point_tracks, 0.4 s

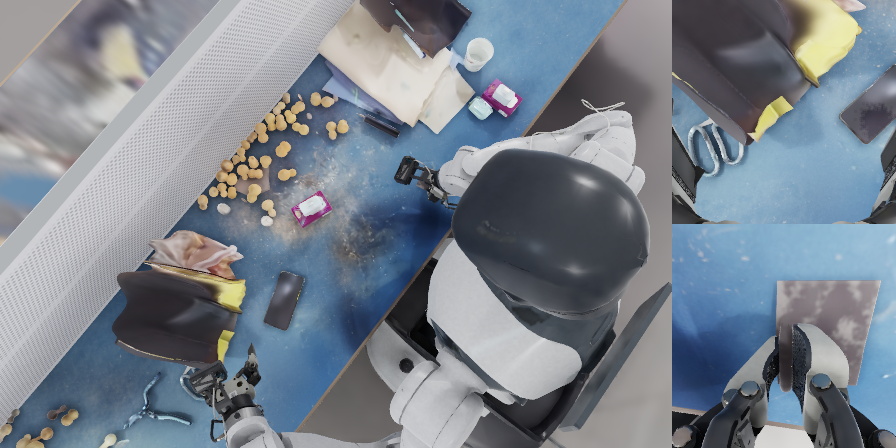R 259 -93 1428, -14 10 98, 42 -89 15, 8. L -245 297 1162, -41 -60 69, 87 -48 10, 121. Camera 1411, 0 -15 -99
0: (447.5, 181.6, 1.310)
1: (429.8, 194.0, 1.426)
2: (434.0, 184.7, 1.430)
10: (239.9, 405.1, 1.079)
11: (252.6, 343.1, 1.168)
12: (195.6, 375.7, 1.155)

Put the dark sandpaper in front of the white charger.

0: (435.4, 183.7, 1.264)
1: (419.0, 196.7, 1.380)
2: (420.5, 189.4, 1.383)
